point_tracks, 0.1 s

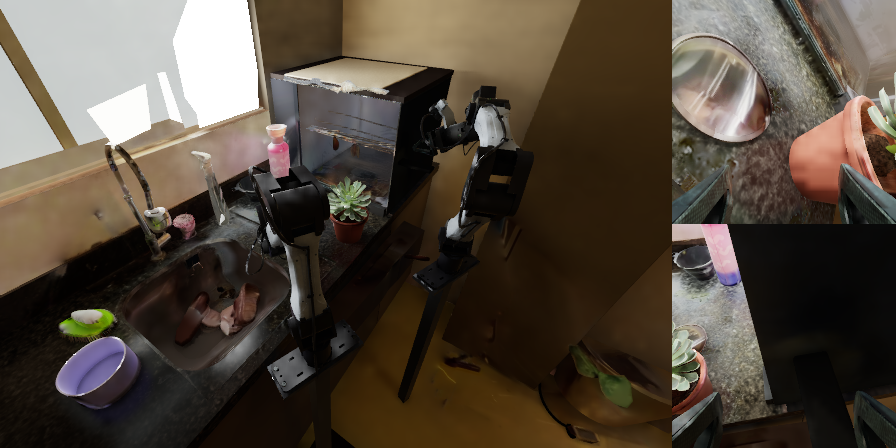R 267 -244 893, -63 2 77, 69 -43 58, 74. L -93 8 923, 38 -20 90, 68 -60 -42, 60. Camera 661, 0 -79 -62
0: (461.9, 133.5, 0.800)
1: (415.5, 148.1, 0.866)
2: (431.5, 139.7, 0.920)
10: (286.0, 235.7, 0.814)
11: (314.6, 219.0, 0.906)
12: (298.4, 234.1, 0.939)

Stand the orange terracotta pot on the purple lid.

0: (457.8, 144.8, 0.791)
1: (410.6, 158.4, 0.844)
2: (422.7, 149.3, 0.902)
10: (287.2, 238.2, 0.819)
11: (319.4, 221.8, 0.902)
12: (300.7, 234.2, 0.944)
